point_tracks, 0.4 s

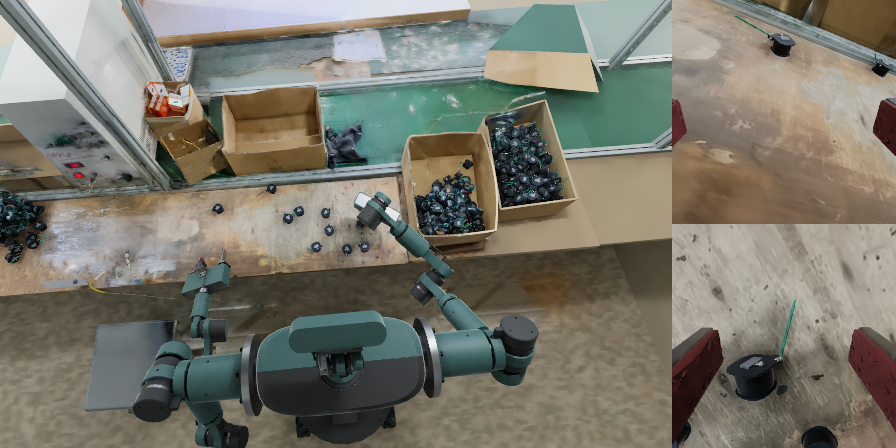R 135 -33 1298, 0 14 99, 88 47 -7, 58. L -434 116 1240, -8 -71 70, 92 -32 -22, 86. Camera 1257, -1 -39 -92
0: (376.5, 209.1, 1.179)
1: (363.4, 210.2, 1.301)
2: (382.1, 220.1, 1.295)
10: (206.0, 285.3, 1.155)
11: (225.2, 252.4, 1.228)
12: (199.6, 261.4, 1.251)

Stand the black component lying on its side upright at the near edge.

0: (363.3, 212.5, 1.176)
1: (351.7, 216.5, 1.297)
2: (371.0, 225.5, 1.289)
10: (205.5, 285.2, 1.154)
11: (224.7, 252.3, 1.227)
12: (199.1, 261.3, 1.250)
